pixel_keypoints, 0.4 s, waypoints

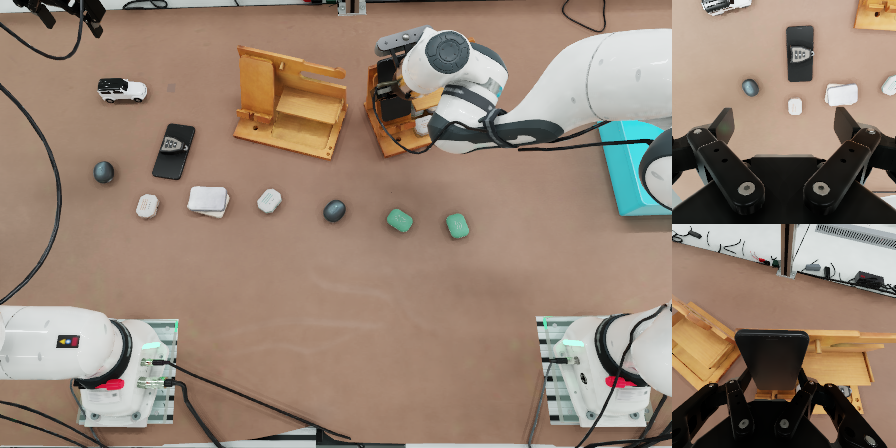R 144 -320 1061, -12 -13 98, 95 -29 7, 78. L -470 -350 793, -3 36 93, 97 22 -5, 88. Camera 1045, -3 -32 -95

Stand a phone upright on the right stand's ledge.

R573292504547310505570300503
